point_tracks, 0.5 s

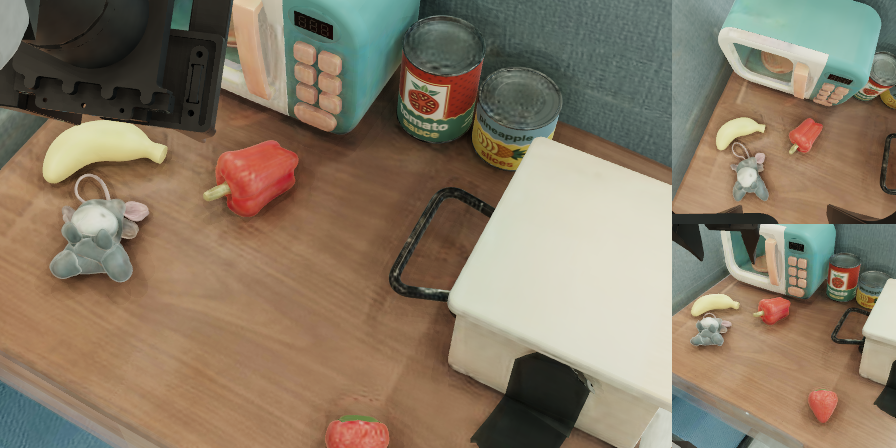R -117 -60 561, 10 1 99, 98 14 -10, 74. Camera 606, 0 -56 -83
0: (55.7, 90.0, 0.441)
1: (59.1, 110.6, 0.565)
2: (213.8, 132.0, 0.556)

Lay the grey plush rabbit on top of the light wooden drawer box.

0: (30.7, 148.2, 0.485)
1: (26.7, 197.8, 0.605)
2: (172.9, 209.2, 0.599)
